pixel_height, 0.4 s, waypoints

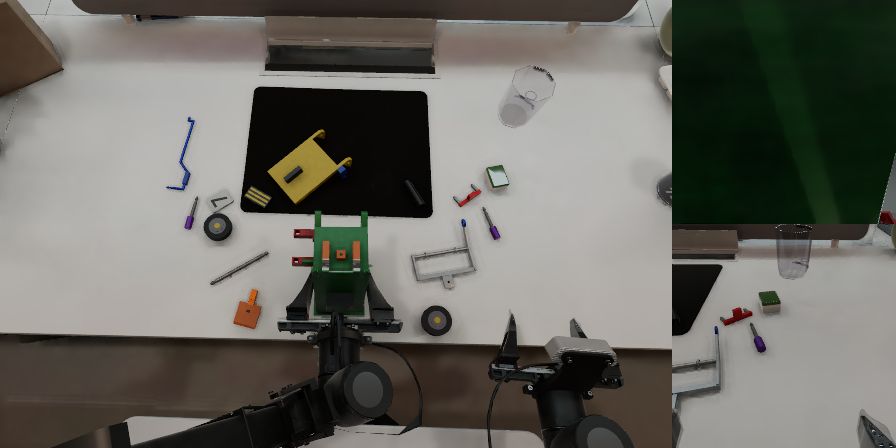R 310 651 85, 9 26 96, 100 -3 -8, 88. L 8 626 155, 1 19 98, -100 -1 2, 76. Camera 756, 0 94 35, 100 0 0

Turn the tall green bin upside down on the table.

L340277116500500500460
